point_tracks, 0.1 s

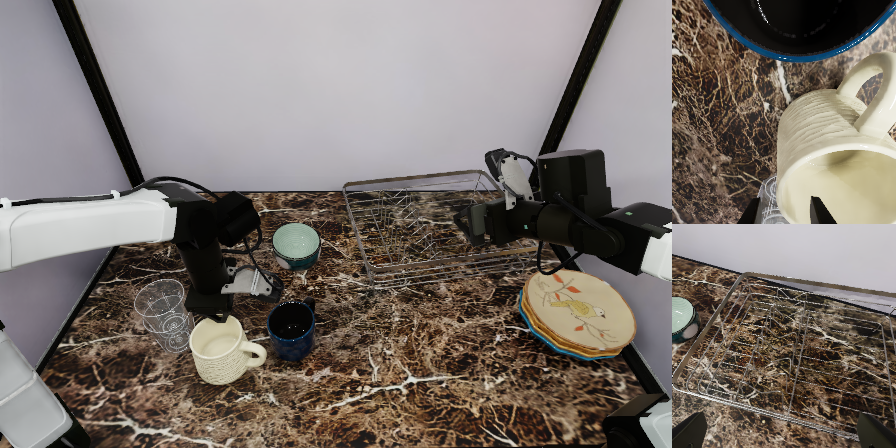R 258 -20 669, -34 -13 93, 92 -26 30, 92. L -206 157 679, -1 72 70, 1 70 -72, 31. Camera 667, 0 -76 -65
0: (537.4, 220.7, 0.558)
1: (454.8, 220.8, 0.652)
2: (505.2, 205.0, 0.686)
10: (207.2, 268.5, 0.596)
11: (219.2, 323.0, 0.661)
12: (225.0, 298.8, 0.697)

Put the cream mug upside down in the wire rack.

0: (537.4, 220.6, 0.558)
1: (454.8, 220.6, 0.652)
2: (505.2, 204.8, 0.686)
10: (209.3, 272.6, 0.611)
11: (222.0, 324.7, 0.678)
12: (227.7, 300.2, 0.714)
